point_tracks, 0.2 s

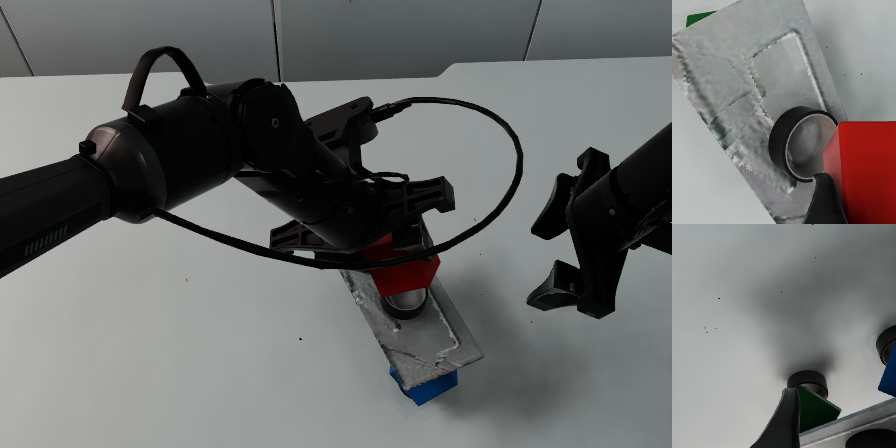R 200 38 596, -34 48 81, -22 80 -57, 74. L 54 25 569, 54 42 73, 84 -25 -47, 49. Camera 667, 0 -57 -82
0: (637.7, 198.5, 0.499)
1: (547.5, 224.2, 0.623)
2: (544.8, 306.4, 0.570)
10: (323.2, 191.9, 0.481)
11: (430.7, 242.8, 0.552)
12: (363.2, 260.4, 0.585)

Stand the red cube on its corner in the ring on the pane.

0: (637.7, 198.4, 0.499)
1: (547.5, 223.7, 0.623)
2: (544.7, 307.0, 0.569)
10: (324.7, 186.7, 0.499)
11: (429.4, 243.8, 0.565)
12: (376.8, 266.5, 0.589)
